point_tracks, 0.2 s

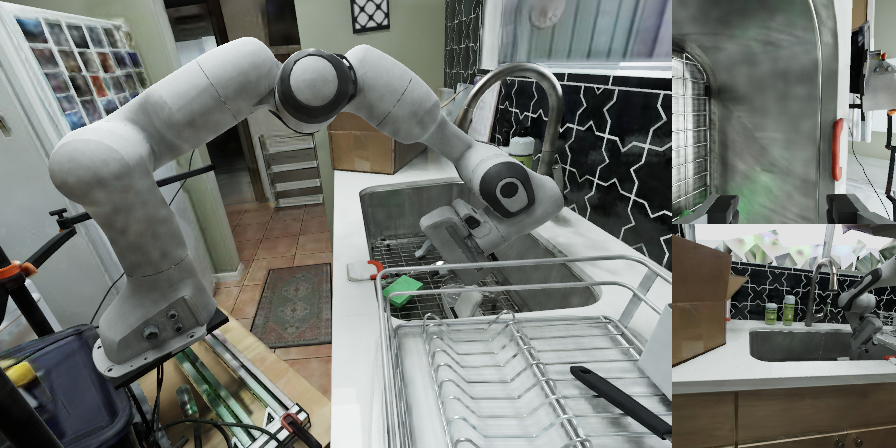R 208 89 737, -78 54 32, -63 -69 -36, 48. Camera 677, -12 -89 -44
0: (478.0, 235.7, 0.698)
1: (436.6, 273.5, 0.749)
2: (420.6, 253.8, 0.724)

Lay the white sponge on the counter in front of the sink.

0: (485.0, 233.9, 0.693)
1: (446.1, 273.8, 0.749)
2: (427.6, 254.5, 0.724)
